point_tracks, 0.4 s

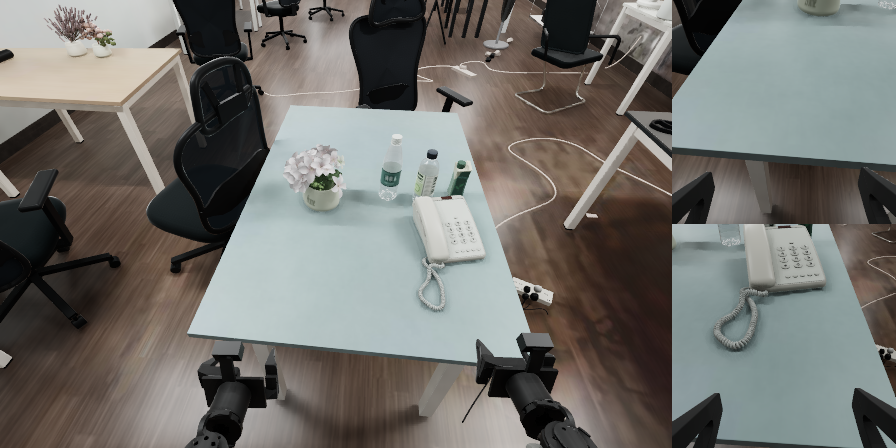R 320 237 646, 3 -39 92, 100 2 -3, 79. L -169 255 645, 3 -37 93, 100 0 -4, 89. Base. Camera 734, 0 -71 -70
0: (532.1, 400.5, 0.535)
1: (475.0, 345.3, 0.647)
2: (526.3, 346.8, 0.644)
10: (228.5, 409.7, 0.534)
11: (277.2, 355.4, 0.643)
12: (221.5, 354.6, 0.647)
base: (0.000, 0.000, 0.000)

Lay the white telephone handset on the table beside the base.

0: (517.1, 359.8, 0.572)
1: (463.5, 317.5, 0.685)
2: (511.3, 317.4, 0.685)
10: (228.5, 409.7, 0.534)
11: (277.2, 355.5, 0.643)
12: (221.5, 354.7, 0.647)
